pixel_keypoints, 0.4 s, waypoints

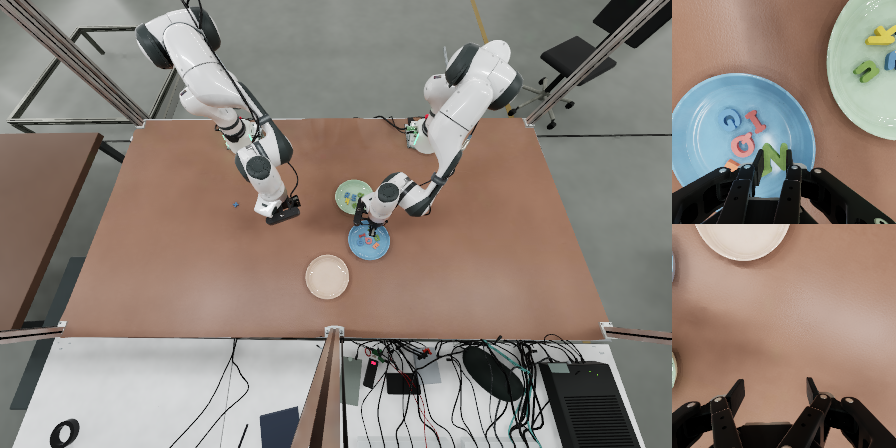R -213 -47 946, 1 33 94, -93 36 -12, 74. L 171 20 1046, 0 35 94, 24 -91 34, 28. Camera 1051, -1 -33 -94

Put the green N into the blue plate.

R442467490460479491439492491 L538499522534507515534513525
